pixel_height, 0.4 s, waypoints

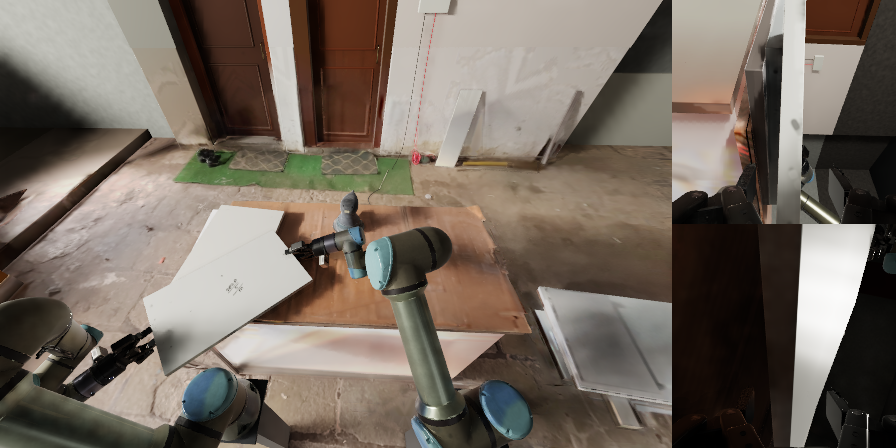R -201 902 675, -93 38 0, -37 -89 -27, 62. L -634 916 350, 68 -3 73, -3 -100 -2, 61. Camera 955, -1 73 69, 100 1 0

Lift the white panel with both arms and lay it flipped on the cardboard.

R290255052500500500500 L156333039500500501501
